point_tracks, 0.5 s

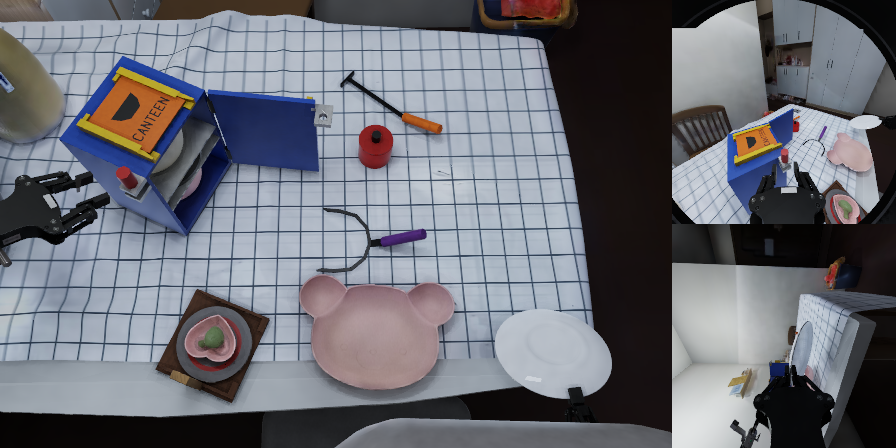R 308 221 710, -12 -92 38, 2 38 93, 3. L -300 -40 666, 72 -40 57, 63 72 -29, 32. Camera 856, 0 -37 -93
0: (602.8, 497.8, 0.665)
1: (577.7, 394.4, 0.699)
2: (570.9, 395.9, 0.721)
10: (-18.0, 231.8, 0.598)
11: (100.0, 206.2, 0.659)
12: (78.5, 176.1, 0.674)

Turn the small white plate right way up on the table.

0: (640.4, 466.8, 0.647)
1: (578.0, 373.3, 0.694)
2: (577.5, 374.8, 0.712)
10: (-18.0, 231.8, 0.599)
11: (100.4, 206.8, 0.658)
12: (78.2, 175.6, 0.674)
